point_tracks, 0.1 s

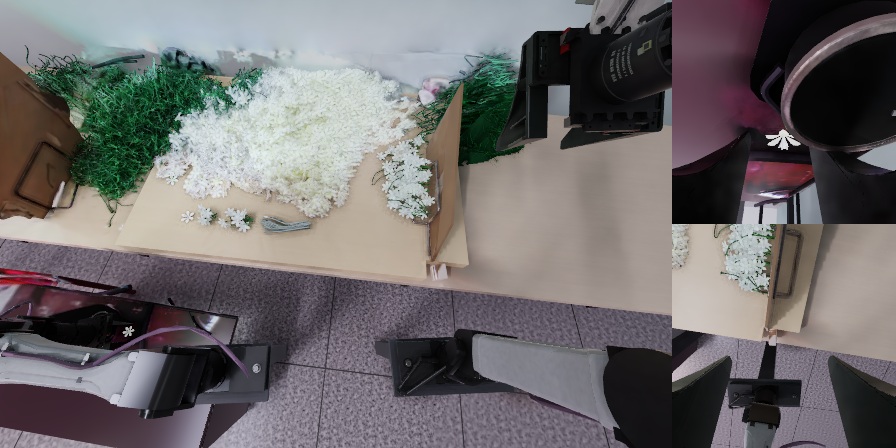R 262 -112 324, -4 -8 100, 100 -5 4, 87. L -642 332 757, 1 41 91, -20 -89 41, 52. Camera 564, 2 -41 -91
0: (660.8, 99.0, 0.204)
1: (497.1, 139.4, 0.322)
2: (576.5, 136.6, 0.326)
10: (88.6, 332.7, 0.647)
11: (126.6, 320.8, 0.771)
12: (123.2, 346.1, 0.742)

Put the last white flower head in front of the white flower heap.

0: (660.9, 99.0, 0.204)
1: (497.1, 139.3, 0.322)
2: (576.5, 136.6, 0.326)
10: (88.7, 332.7, 0.647)
11: (126.5, 321.4, 0.770)
12: (123.3, 345.4, 0.743)
